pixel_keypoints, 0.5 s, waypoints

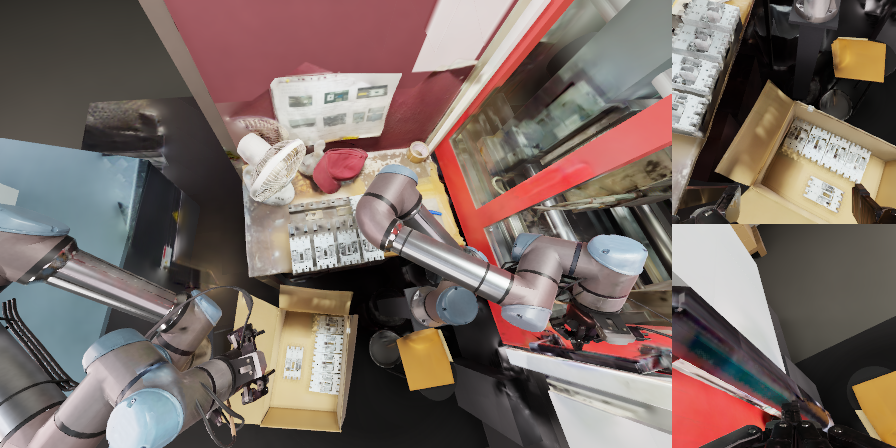R 613 306 609, 25 83 50, -93 6 37, 0. L -175 320 598, 26 20 95, 35 89 -28, 88. Camera 974, 8 -33 -94

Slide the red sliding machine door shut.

R753639497743685499736684494 L399717500
